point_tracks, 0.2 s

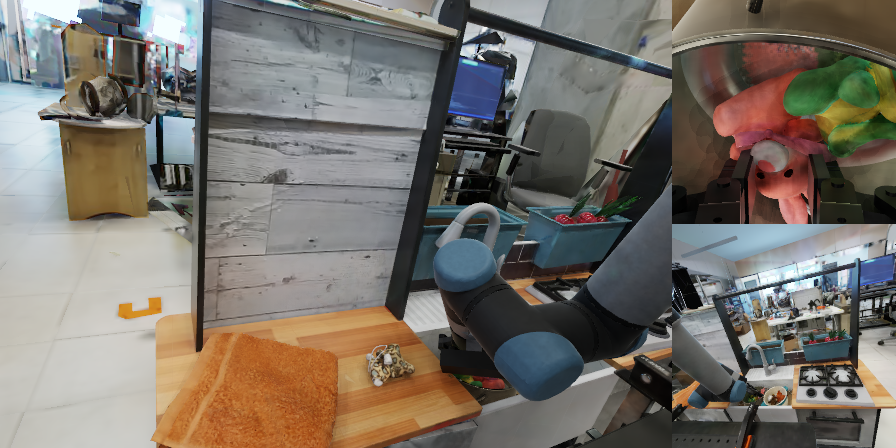R 260 249 661, 34 69 64, -91 7 42, 24. Camera 490, 15 -92 -35
0: (476.2, 330.2, 0.584)
1: (496.7, 365.9, 0.652)
2: (470.0, 363.6, 0.670)

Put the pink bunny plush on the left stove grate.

0: (477.0, 326.2, 0.582)
1: (494.2, 362.0, 0.652)
2: (473.7, 360.2, 0.666)
